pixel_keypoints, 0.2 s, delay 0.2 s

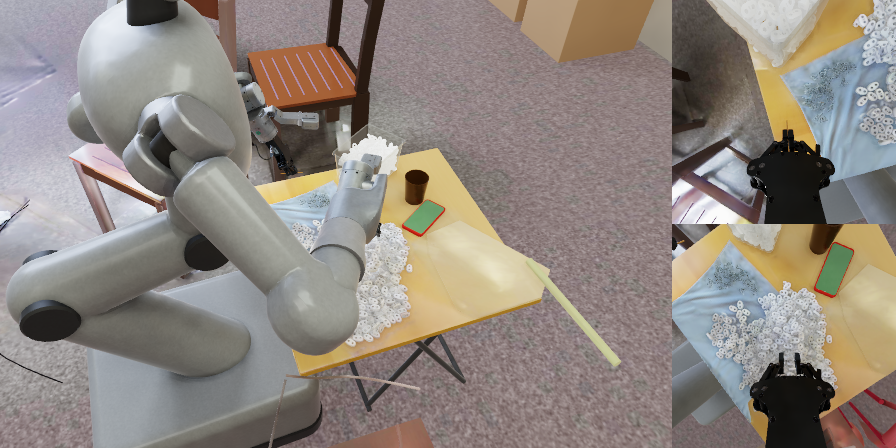R 60 22 1278, 11 36 93, 96 19 -19, 18. L -117 -147 1531, 42 61 67, 6 72 -69, 1. Camera 1052, 0 -70 -72

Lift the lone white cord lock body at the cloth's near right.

R509513467506541468520545470 L436374500458425498458416502
